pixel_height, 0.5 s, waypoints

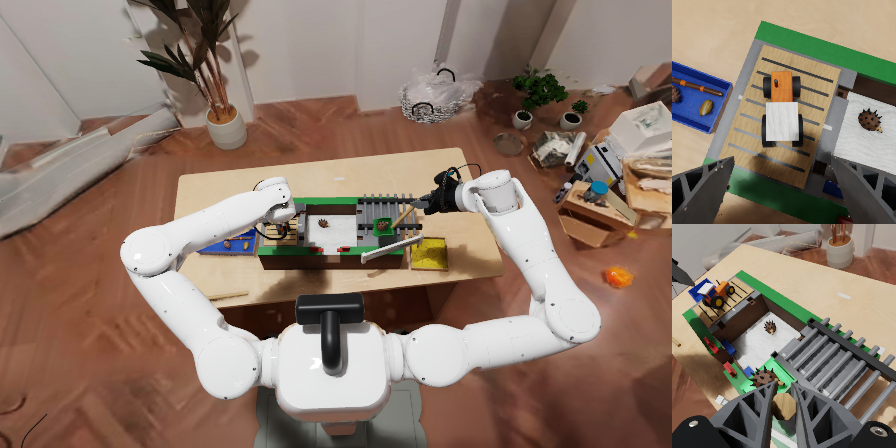R 206 948 631, -67 66 35, 65 28 71, 12. L -196 1035 639, -12 93 35, 95 0 32, 62. Camera 1273, -2 86 52, 100 2 0

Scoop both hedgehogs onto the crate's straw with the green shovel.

R473214308500503498488 L281220238
